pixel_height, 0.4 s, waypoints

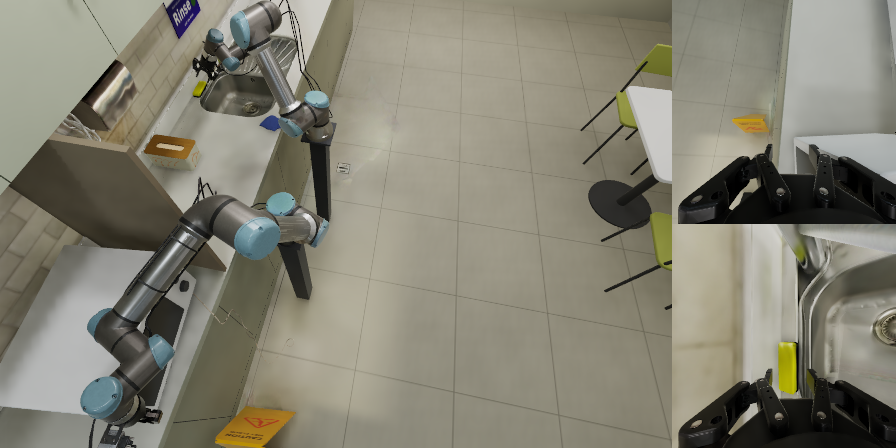R -751 1211 1614, -52 85 10, 83 53 -16, 58. L -556 1089 -32, -18 97 -16, -98 -16 12, 61. Camera 1293, 0 87 49, 100 0 0

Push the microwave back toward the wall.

R203078082500500500499 L140417204500501501527
